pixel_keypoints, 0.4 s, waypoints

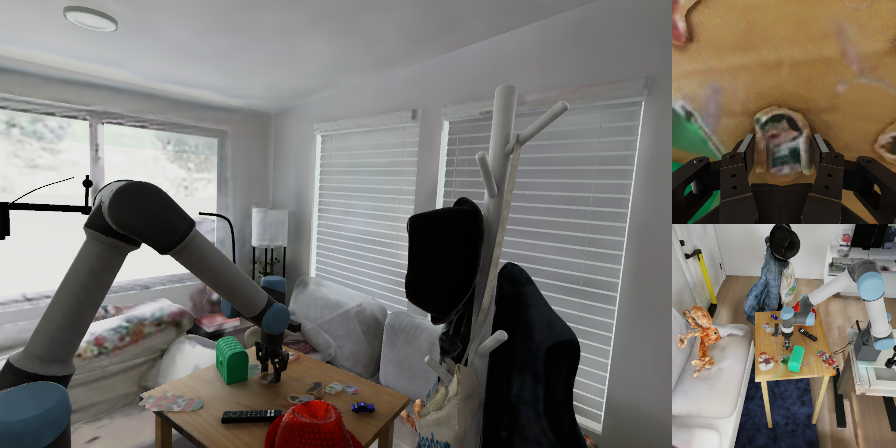R -201 463 1109, -5 99 10, 76 10 -65, 48. Camera 608, 5 -99 -10

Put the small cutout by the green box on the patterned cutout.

R437653498429704496442714501
